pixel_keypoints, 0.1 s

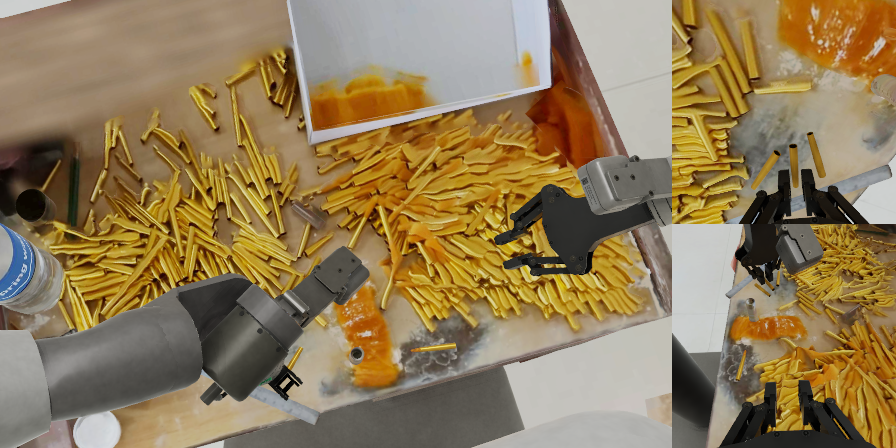R 172 26 887, -83 36 43, -29 -93 21, 19. L -74 153 975, 1 23 97, 72 68 -16, 10. Camera 993, 0 -22 -98

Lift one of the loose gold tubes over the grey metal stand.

R791473500679564501668515500 L421695503437719503424700501
